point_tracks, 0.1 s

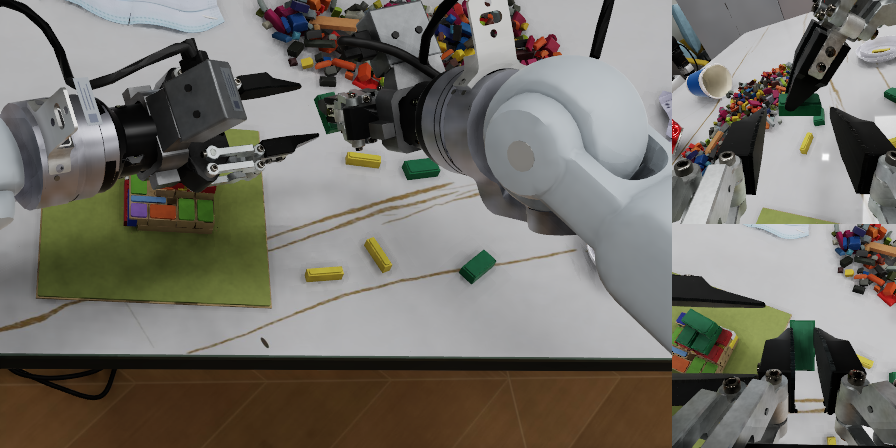R -2 -98 998, -48 -14 87, 87 -24 44, 15. L -31 -89 980, 79 -18 59, 33 93 -16, 44. Camera 854, 23 -58 -78
0: (411.9, 113.2, 0.894)
1: (314.9, 107.8, 0.990)
2: (351.7, 99.6, 1.005)
10: (167.0, 133.0, 0.910)
11: (310.1, 149.5, 0.975)
12: (284.5, 76.9, 0.986)

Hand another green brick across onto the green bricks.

0: (411.9, 110.2, 0.892)
1: (322.5, 102.3, 0.991)
2: (343.8, 97.6, 1.000)
10: (166.1, 131.7, 0.910)
11: (309.4, 149.0, 0.975)
12: (283.2, 74.9, 0.985)
